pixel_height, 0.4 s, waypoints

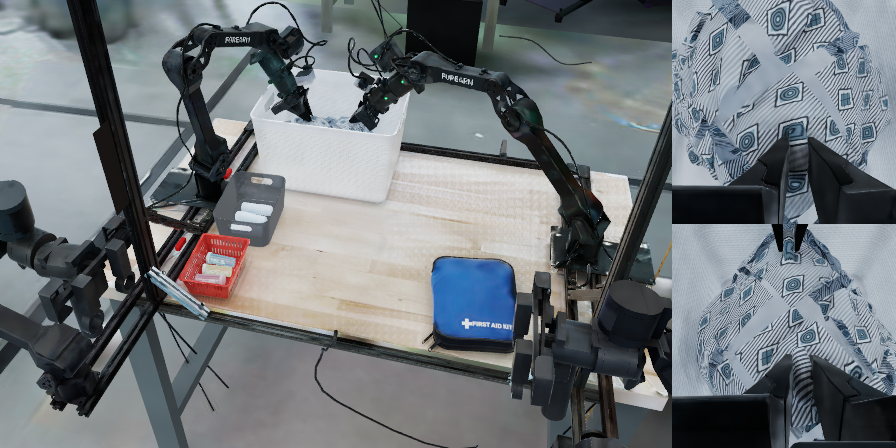R 53 800 1382, -67 71 20, 28 -2 96, 10. L -68 812 1412, 55 82 -18, -29 -2 -96, 10. Camera 976, 0 64 77, 100 -1 0

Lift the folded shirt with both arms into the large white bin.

R354120170500500499490 L308119155501500501490
